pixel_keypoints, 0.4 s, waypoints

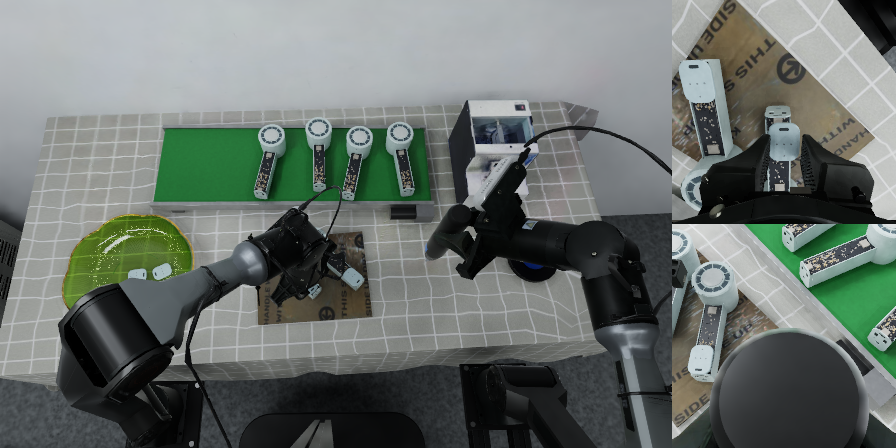R 174 5 665, -57 -12 81, 60 -74 32, 37. L -56 108 808, -2 39 92, -68 67 -29, 26. Camera 857, 1 -38 -92

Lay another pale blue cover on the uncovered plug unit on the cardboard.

R685523502610514510617499492 L468555498465595501479575496
